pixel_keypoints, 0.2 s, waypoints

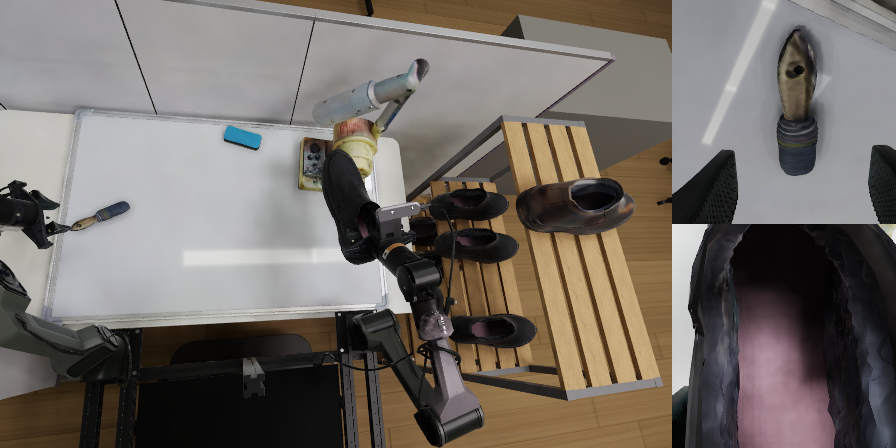R 69 14 837, -35 -36 87, 94 -19 29, 76. L -658 -14 862, 9 9 99, -51 -85 12, 55. Camera 1057, 24 -29 -93

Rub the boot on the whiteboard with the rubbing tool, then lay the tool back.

R520494555487468549508459535 L175481502218472501230510502
